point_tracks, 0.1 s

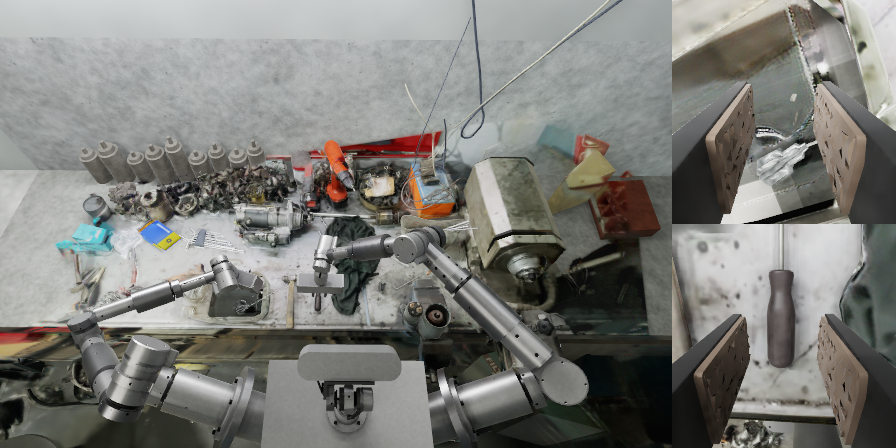R -59 243 1390, -6 41 91, 100 4 5, 33. L -314 223 1396, 6 39 92, 94 28 -18, 28. Camera 1373, 0 -56 -83
0: (320.1, 283.6, 1.281)
1: (311.7, 292.7, 1.389)
2: (326.8, 293.1, 1.392)
10: (237.5, 278.1, 1.286)
11: (253.5, 289.0, 1.392)
12: (241.4, 284.8, 1.401)

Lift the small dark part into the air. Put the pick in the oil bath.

0: (327.8, 276.7, 1.261)
1: (315.3, 288.5, 1.365)
2: (338.1, 285.7, 1.373)
10: (242.7, 268.9, 1.284)
11: (261.3, 284.1, 1.382)
12: (245.8, 274.5, 1.403)
